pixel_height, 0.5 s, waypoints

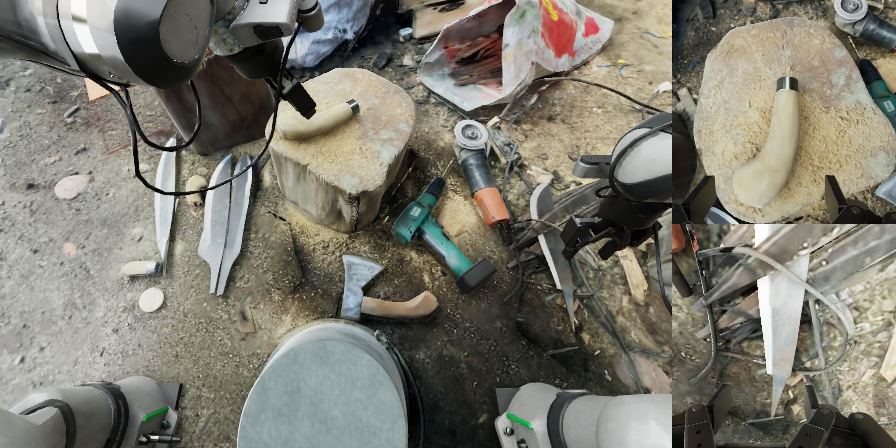R 476 593 216, 0 96 -29, 100 -1 -1, 66. L -71 419 437, 31 92 25, 62 1 -79, 89. Camera 711, 0 90 43, 100 0 0

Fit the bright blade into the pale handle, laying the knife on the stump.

R578259087495501497501 L322098272499510498500
